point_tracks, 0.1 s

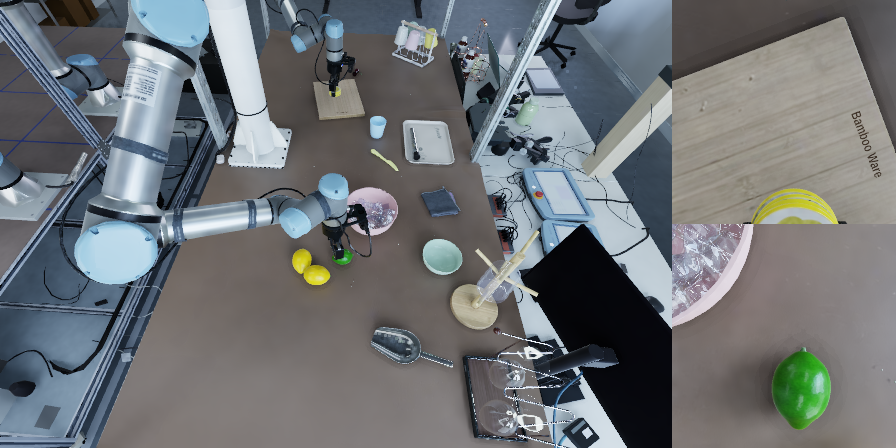R -7 81 1045, 0 58 81, 26 79 -56, 76. L -6 -682 1603, 0 58 82, -23 80 -56, 59. Camera 1002, 0 -58 -82
0: (333.9, 227.7, 0.947)
1: (330.5, 236.6, 1.072)
2: (337.8, 260.1, 1.018)
10: (334.7, 69.0, 1.505)
11: (333.0, 96.2, 1.581)
12: (336.6, 87.6, 1.625)

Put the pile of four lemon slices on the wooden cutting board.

0: (333.9, 227.7, 0.948)
1: (330.5, 236.5, 1.072)
2: (337.7, 260.1, 1.018)
10: (328.7, 69.5, 1.576)
11: (327.8, 94.7, 1.656)
12: (330.6, 88.0, 1.692)
